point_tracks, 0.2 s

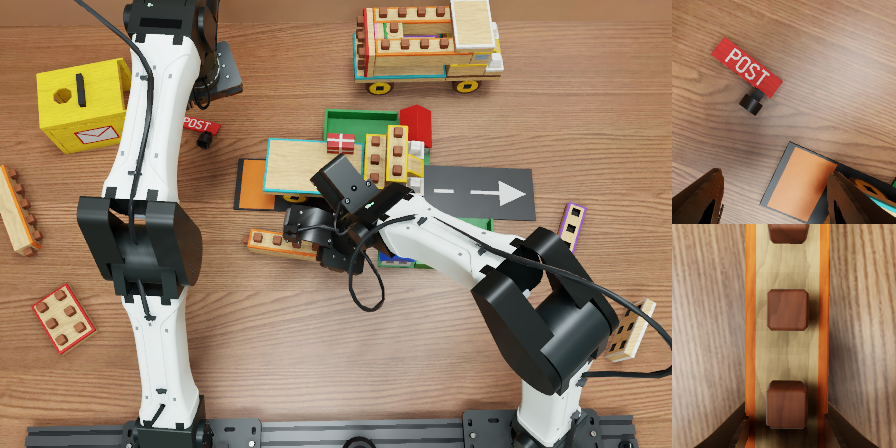R -15 43 921, -37 26 89, 15 -93 34, 31. L -195 -197 854, -10 9 99, 93 -34 13, 53. Camera 908, 1 -34 -94
0: (356.5, 231.7, 0.814)
1: (324.2, 265.0, 0.912)
2: (329.2, 235.5, 0.930)
10: (195.6, 64.3, 0.735)
11: (230.3, 86.3, 0.858)
12: (183.6, 101.4, 0.849)

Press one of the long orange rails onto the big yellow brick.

0: (356.9, 219.9, 0.784)
1: (323.5, 250.8, 0.885)
2: (327.3, 228.5, 0.897)
10: (195.6, 64.4, 0.735)
11: (230.1, 86.4, 0.858)
12: (183.7, 101.5, 0.849)
